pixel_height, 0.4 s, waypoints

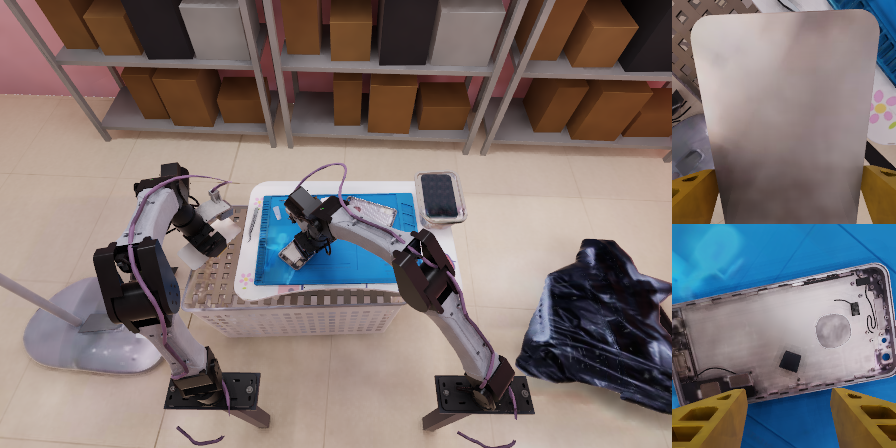R -78 909 523, -20 94 26, 79 -1 62, 46. L -344 847 502, 12 99 11, 74 -1 -67, 78. Camera 956, -1 84 54, 100 2 0

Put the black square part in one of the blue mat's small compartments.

R313247017499539500475 L208240109500500500497
